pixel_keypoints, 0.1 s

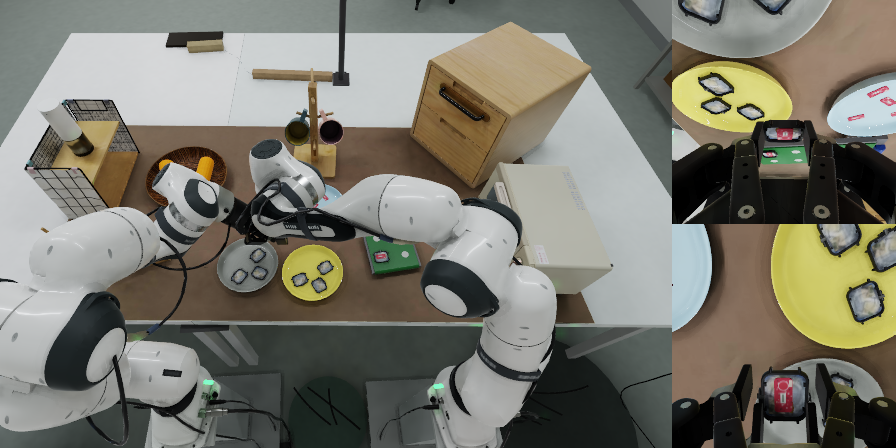R -150 29 1071, -1 54 84, 2 84 -54, 53. L -181 27 1066, 63 40 66, -3 -84 54, 37. Camera 1037, 2 -53 -85

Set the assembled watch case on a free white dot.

R444480500450508490448522510 L405488500439510491438518510
